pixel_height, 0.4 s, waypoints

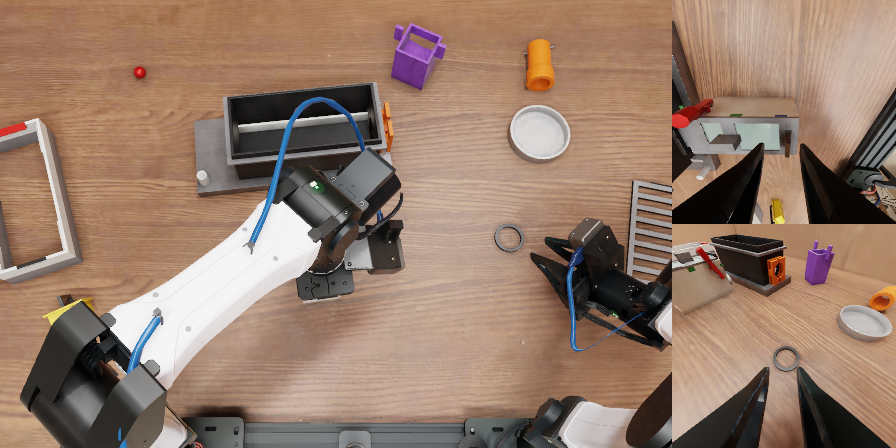R 307 833 232, -61 49 62, 72 0 70, 29. L -10 779 190, 1 100 1, 15 1 -99, 37. Camera 895, 1 95 31, 100 -1 0

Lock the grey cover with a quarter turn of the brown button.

R545252061500500500501 L320275108499500500499
